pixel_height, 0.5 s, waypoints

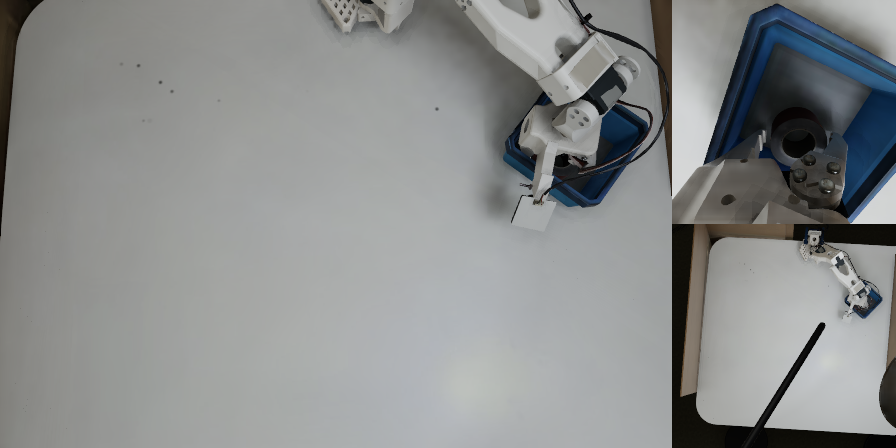R 226 574 182, 2 100 -3, 97 -3 -24, 52. Camera 590, -1 98 19, 100 1 0

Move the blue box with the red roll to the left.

R548161015498500498501
